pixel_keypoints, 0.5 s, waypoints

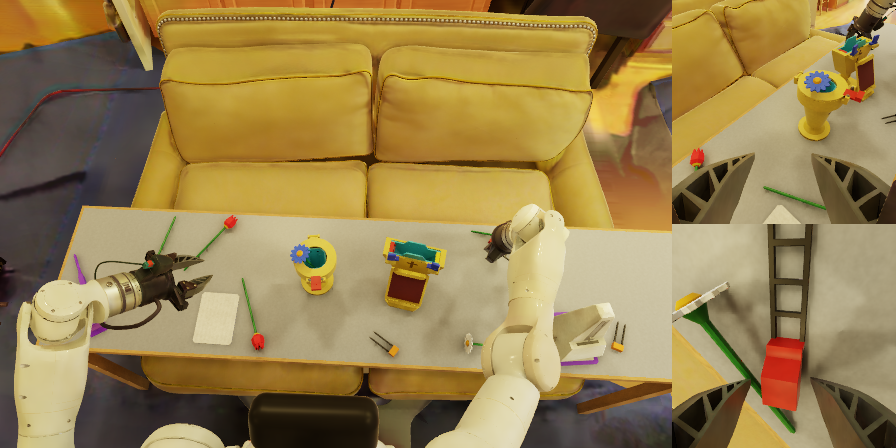R 435 43 1345, 0 12 99, -65 75 -9, 43. L -289 103 1057, 66 -17 73, 60 71 -38, 44. Camera 1450, -1 -46 -89

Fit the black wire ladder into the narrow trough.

R671517501658520499654527502 L316593500376589499360554501
